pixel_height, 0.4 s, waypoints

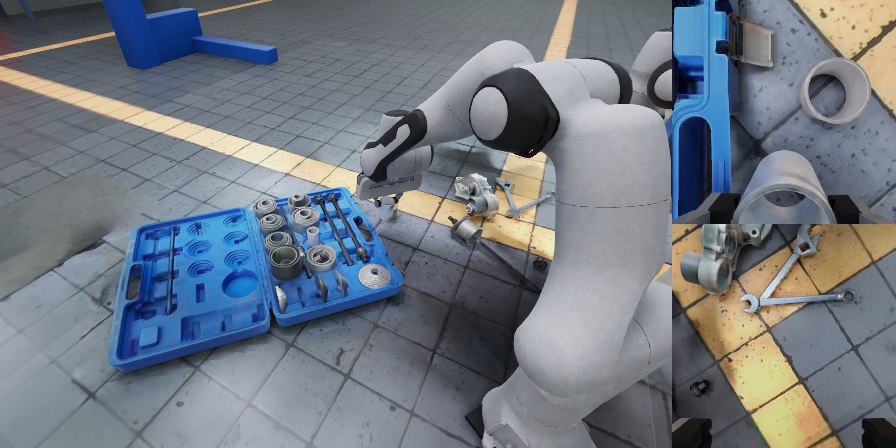R 746 447 829, -1 100 -1, 88 1 47, 78. L 156 633 830, 0 100 0, 95 0 31, 46. Camera 759, 0 66 75, 100 0 0

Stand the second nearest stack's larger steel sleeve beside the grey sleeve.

L401204103500500500493
